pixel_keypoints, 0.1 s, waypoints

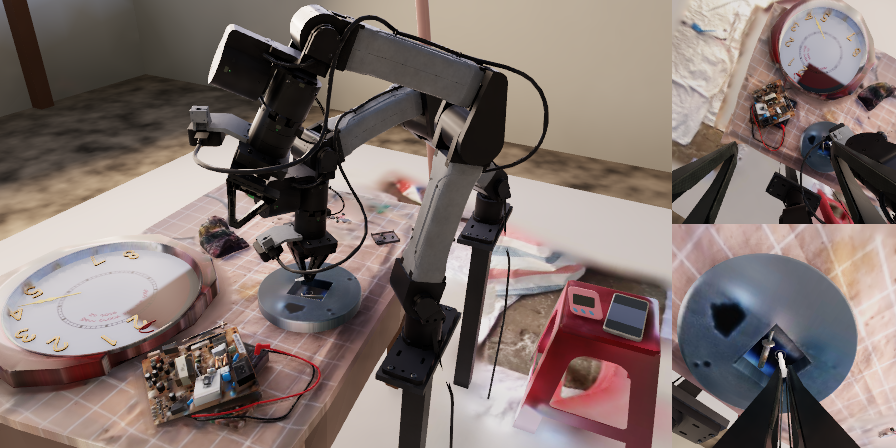R -53 93 1042, -7 89 45, -47 -42 77, 8. L -129 -33 760, -45 77 45, -2 -51 86, 98. Camera 644, -1 -87 -50

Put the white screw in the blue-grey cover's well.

R475491497474581499469572495 L442353500
